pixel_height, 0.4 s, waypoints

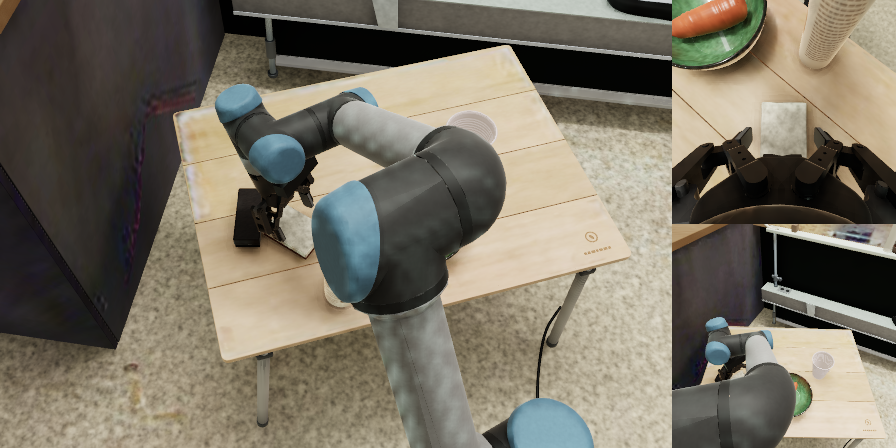R -81 1122 727, 29 94 -19, -55 0 -83, 85. Camera 1171, 0 84 54, 100 0 0

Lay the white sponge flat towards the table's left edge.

R295228021500500500501
